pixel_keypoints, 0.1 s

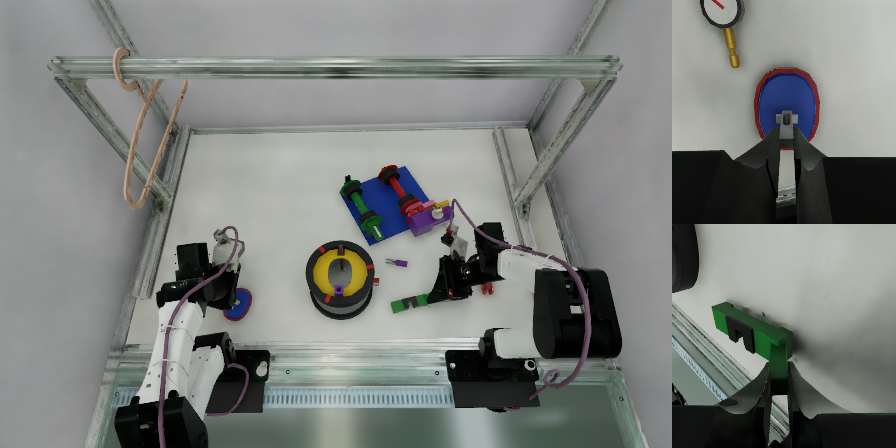R 241 182 972, -65 29 70, 76 18 63, 12. L -257 177 959, 18 3 98, 96 22 -18, 10. Camera 969, -4 -51 -86

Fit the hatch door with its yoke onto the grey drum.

R645594457598611462603613454 L369611459400604463392600462
